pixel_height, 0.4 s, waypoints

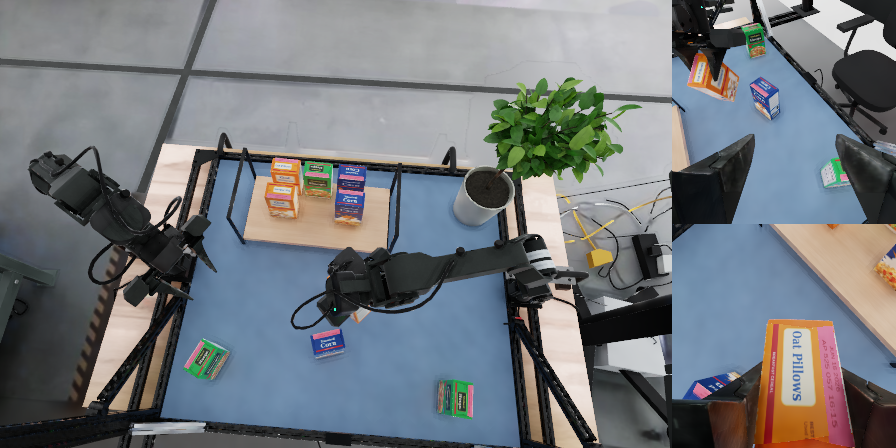R 33 823 208, -38 88 28, 72 9 69, 40. L -243 695 180, 65 61 -45, -57 1 -82, 60. Camera 1016, 1 92 39, 100 -2 0

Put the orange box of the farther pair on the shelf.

R295250173506455520496 L200282321500500500501
